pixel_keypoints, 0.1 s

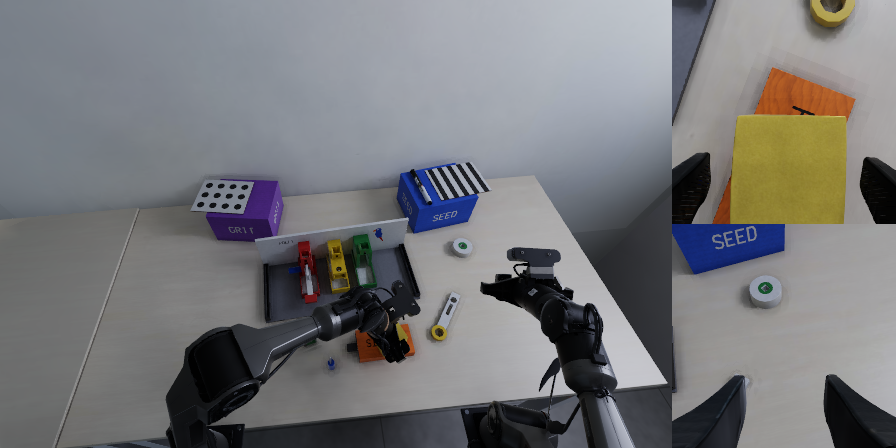R 376 121 729, 11 -11 99, 99 7 -10, 46. L 122 251 793, 34 45 82, 45 69 -56, 88. Camera 874, -3 -62 -79

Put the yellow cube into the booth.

R702611496657580497693584496 L540647513566696509540631514
